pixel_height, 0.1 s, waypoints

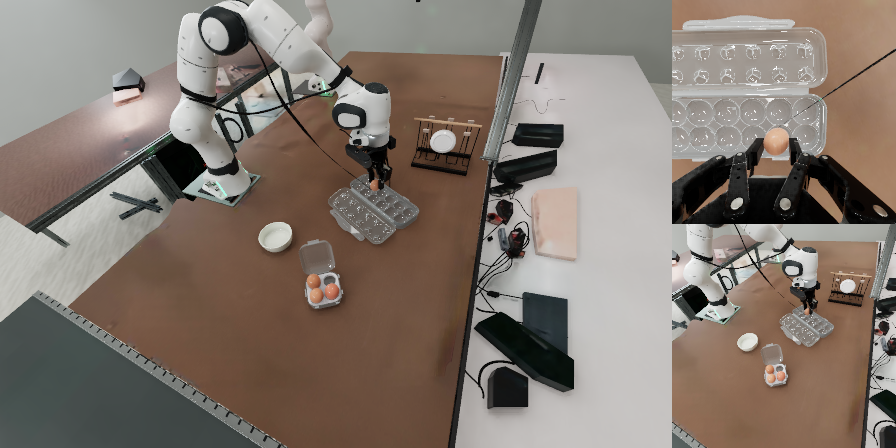R 84 707 805, 0 100 0, -58 0 81, 41. Camera 752, -8 76 65, 99 11 0

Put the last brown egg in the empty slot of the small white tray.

R376177075499500500459
